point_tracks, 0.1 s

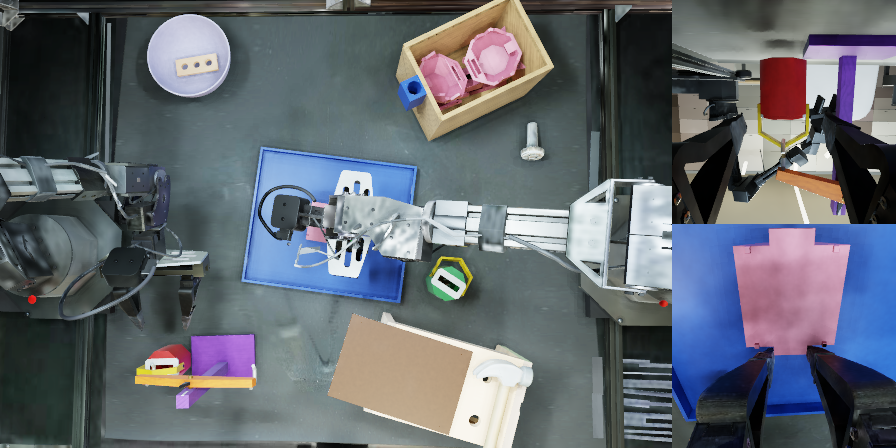R 31 6 824, 3 7 100, 15 -99 6, 22. L -262 149 775, 1 97 23, 100 -1 -2, 60. Camera 853, -3 -7 -100
0: (355.8, 222.3, 0.704)
1: (353.5, 240.6, 0.822)
2: (357.3, 214.7, 0.825)
10: (156.1, 246.3, 0.747)
11: (189.7, 322.3, 0.774)
12: (137.3, 322.6, 0.775)

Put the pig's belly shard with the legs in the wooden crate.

0: (358.5, 217.3, 0.666)
1: (355.4, 229.9, 0.785)
2: (357.5, 217.1, 0.786)
10: (158.9, 243.5, 0.732)
11: (195.7, 321.2, 0.754)
12: (140.3, 325.6, 0.749)
